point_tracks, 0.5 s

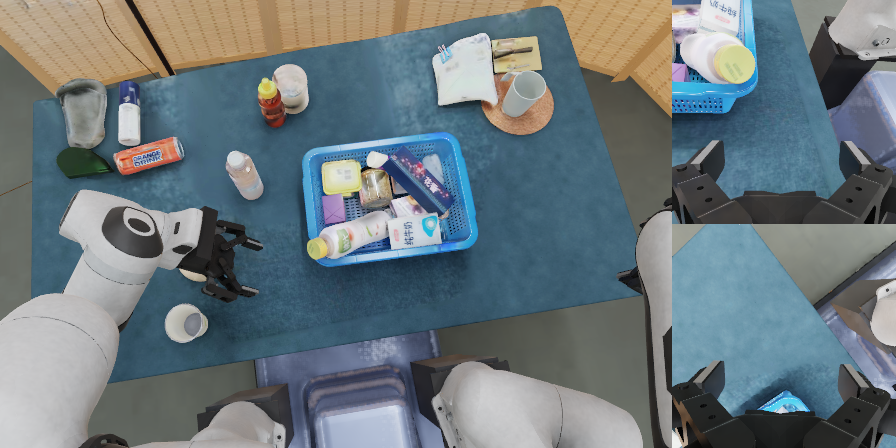R 450 42 687, 0 25 97, -52 83 -21, 85. L -152 86 875, 74 32 59, -1 88 -47, 85. Camera 1044, 0 -26 -97
0: (697.6, 233.6, 0.571)
1: (649.8, 222.9, 0.698)
2: (623.2, 282.0, 0.676)
10: (198.1, 251.2, 0.804)
11: (253.4, 295.6, 0.850)
12: (258.5, 244.4, 0.899)

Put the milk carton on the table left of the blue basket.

0: (697.6, 233.6, 0.571)
1: (649.9, 222.9, 0.698)
2: (623.1, 282.0, 0.676)
10: (245.3, 223.6, 0.790)
11: (294.9, 275.2, 0.832)
12: (299.2, 226.7, 0.890)
